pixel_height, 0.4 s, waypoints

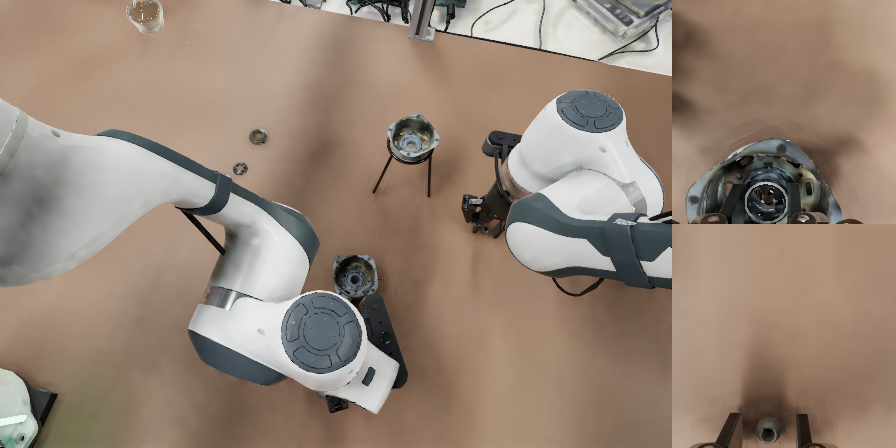R 283 741 307, 0 100 0, 97 0 -24, 34. L -12 728 60, 0 100 0, 28 0 -96, 28. Camera 757, 0 92 39, 100 0 0

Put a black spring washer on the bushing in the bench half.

R487229017500500500467 L327367030500500500515
